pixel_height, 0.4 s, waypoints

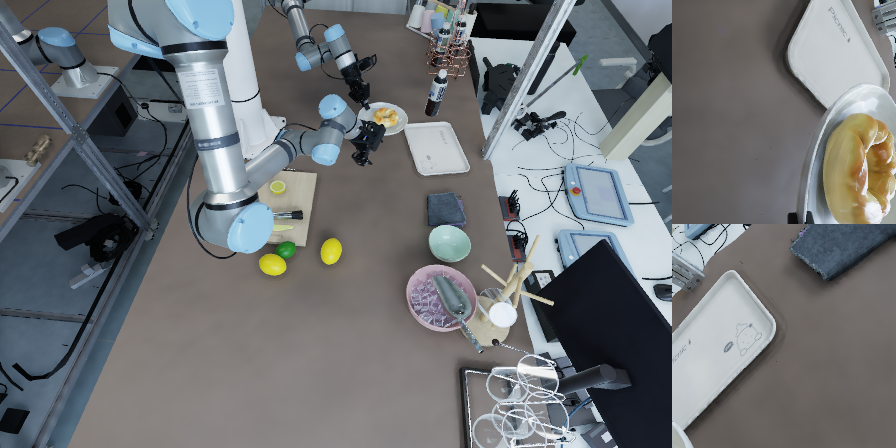R 157 882 926, 52 82 24, -43 49 -76, 88. L 138 896 1209, 45 71 -54, 45 -71 -55, 6. Camera 1017, 1 82 57, 100 -1 0

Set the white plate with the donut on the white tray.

R354122161544518505500 L366107121500500500494
